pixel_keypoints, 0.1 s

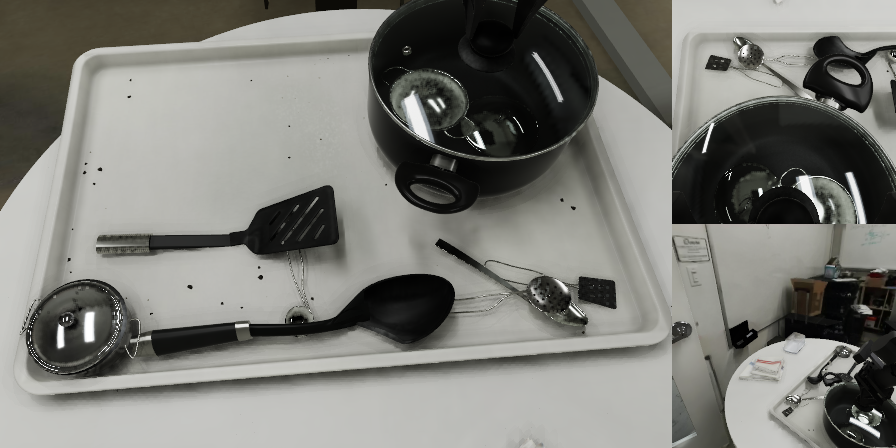R 160 -199 518, 0 90 44, -100 3 -5, 42. Camera 539, -1 -45 -89

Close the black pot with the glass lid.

R676083497671209492651209497
